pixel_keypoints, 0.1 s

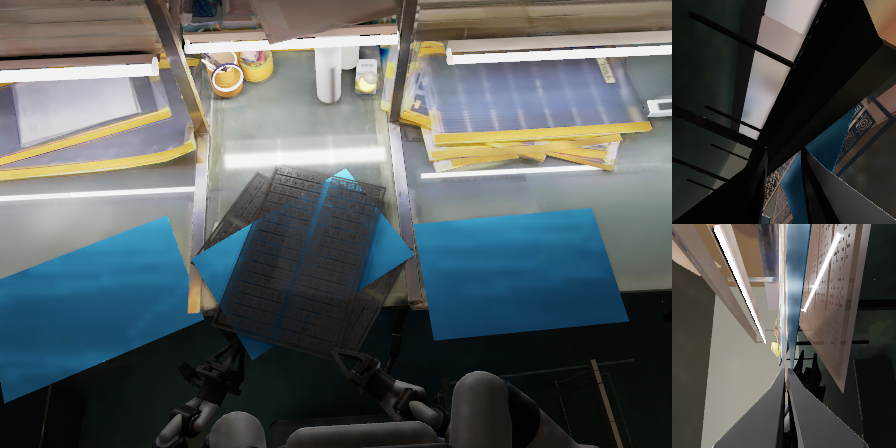R 2 277 1195, -79 -53 31, 5 44 89, 2. L -224 281 1269, 40 -78 48, -36 -62 -70, 27. Camera 1224, 0 -43 -90

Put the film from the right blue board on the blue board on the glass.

R546743499501691501501694496 L376757500396675498408692501
